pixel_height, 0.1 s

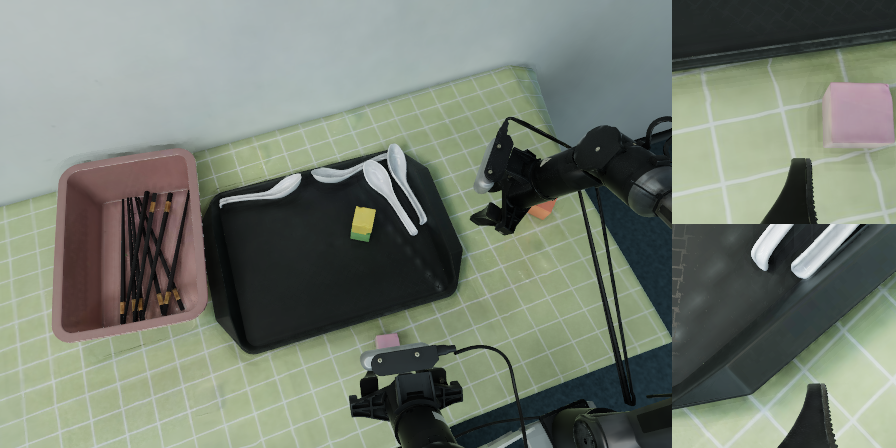R 246 671 319, -40 90 16, 38 1 92, 59. L 85 681 56, -8 83 56, 99 1 12, 61. Camera 758, 0 92 39, 100 0 0

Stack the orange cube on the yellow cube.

R511202086499504501501 L395370077500500500501
